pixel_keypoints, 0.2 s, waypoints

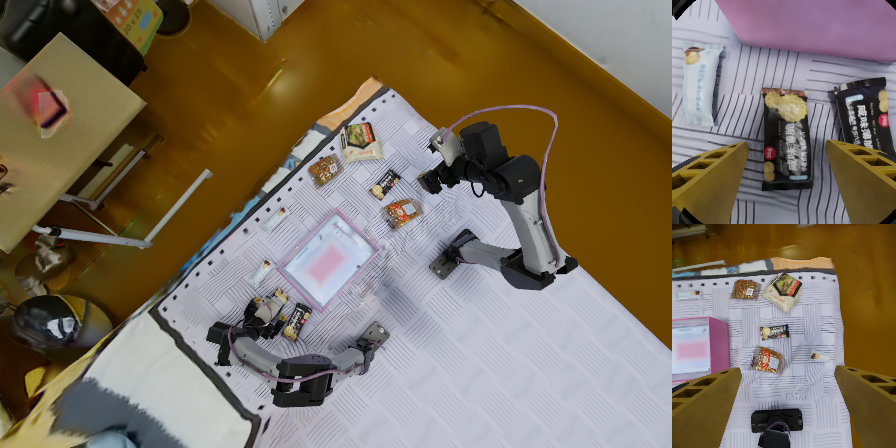R 266 -157 788, -33 -26 91, 73 -67 7, 94. L -223 293 1017, 25 -25 93, 82 56 -7, 79. Camera 1085, 0 -12 -99

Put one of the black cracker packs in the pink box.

L418657516447638514426616514
